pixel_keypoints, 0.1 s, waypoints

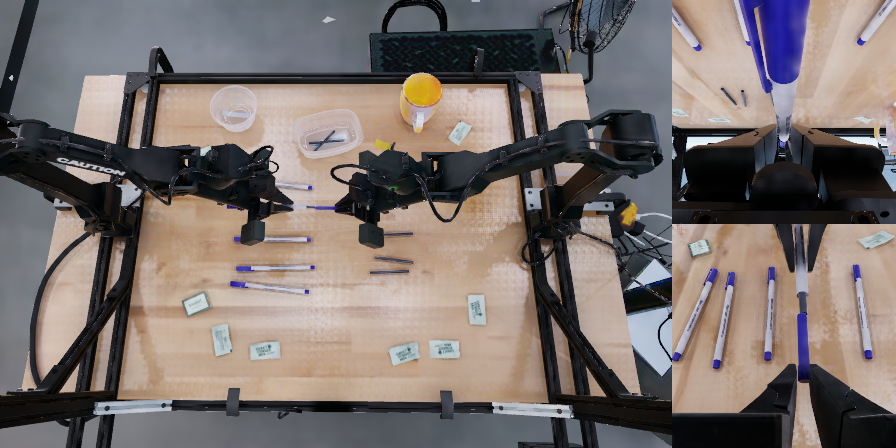R 10 -33 914, -78 18 60, 2 -95 31, 7. L -95 -36 914, 77 21 61, 1 -95 31, 8. Camera 972, -1 -31 -95

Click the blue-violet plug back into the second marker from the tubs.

R555456499503482501503468498 L397450500452466499451480502
